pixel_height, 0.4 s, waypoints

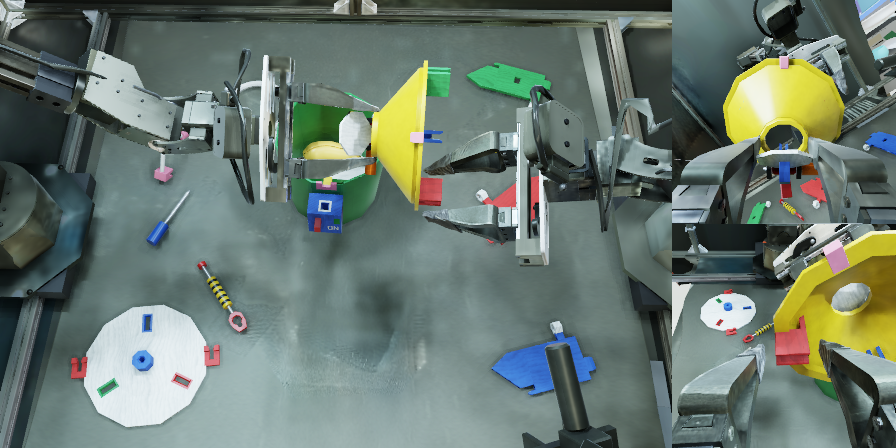R 95 565 310, -94 33 13, 10 -10 99, 42. L 28 562 380, 99 -7 -12, -6 57 -82, 46. Camera 836, -1 90 44, 100 1 0

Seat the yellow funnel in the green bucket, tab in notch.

R435192275499500501501 L367134274500500500455
